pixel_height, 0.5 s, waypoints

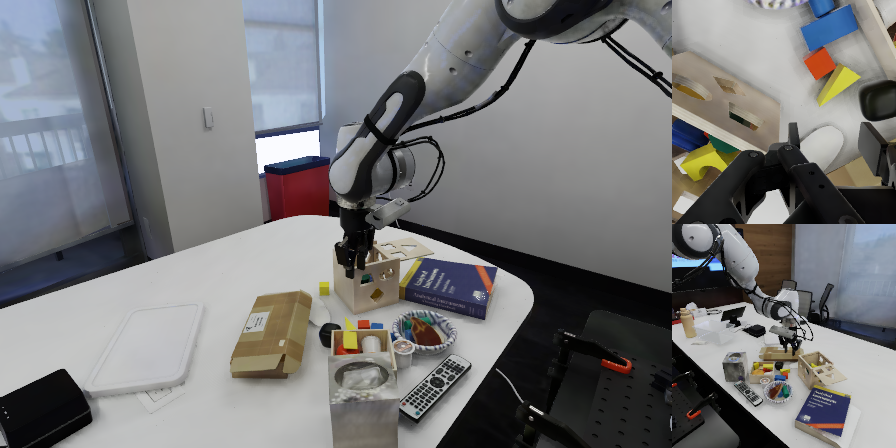R 34 451 835, -2 100 1, -58 -1 -82, 48. Camera 616, -1 37 93, 100 3 0

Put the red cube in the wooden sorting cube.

R360295112500450497501
